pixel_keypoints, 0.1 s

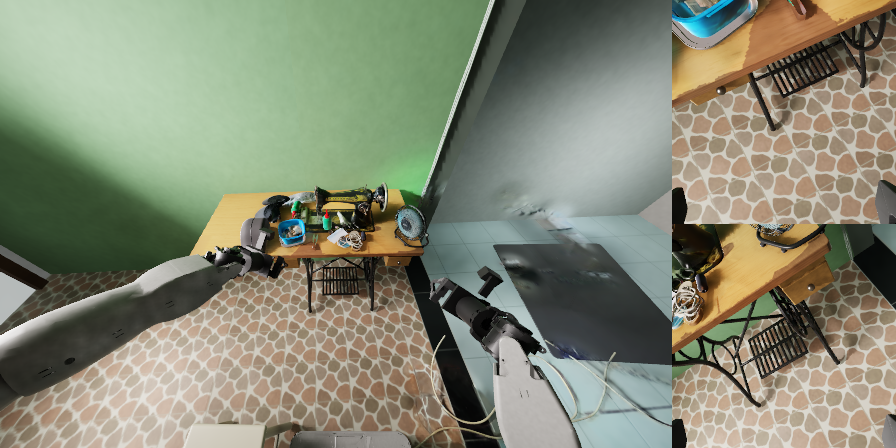R 308 185 591, 0 -13 99, 85 52 7, 89. L -219 126 737, 26 14 96, 91 29 -29, 89. Base. Camera 788, 0 -71 -70

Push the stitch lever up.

B510500500
